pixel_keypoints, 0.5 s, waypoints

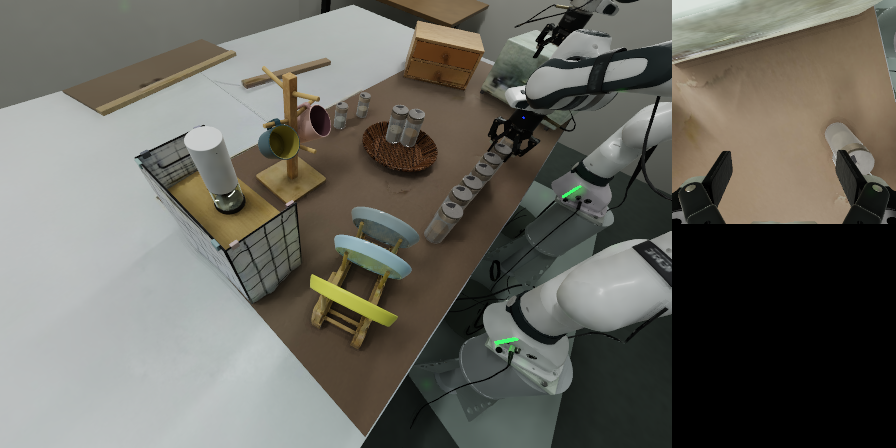R 773 -595 992, -11 58 81, 42 77 -49, 87. L 530 -228 870, -11 57 82, -63 -68 39, 57. Camera 619, 11 -58 -81

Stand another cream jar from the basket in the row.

R733205500696253497717271503 L686347499656389492668400507
